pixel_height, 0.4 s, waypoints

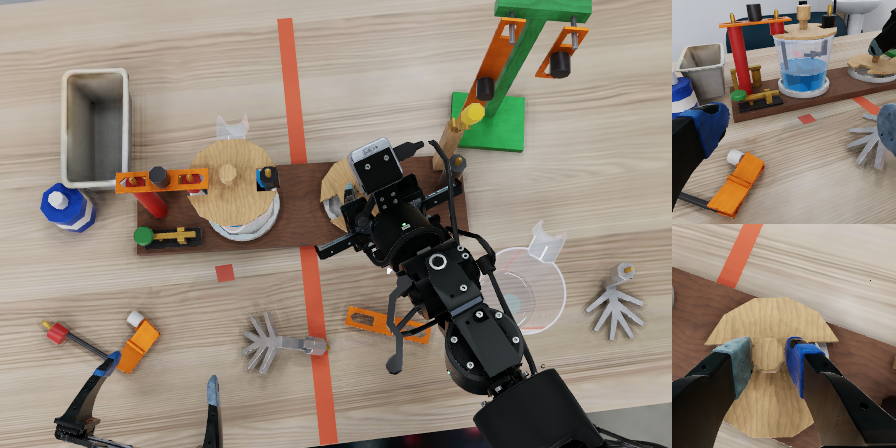R 30 757 236, -33 66 68, 90 -1 44, 17. L -175 723 26, 25 -6 97, 97 6 -24, 93. Camera 817, 0 97 25, 100 0 0

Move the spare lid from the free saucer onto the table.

R417231162501513501483
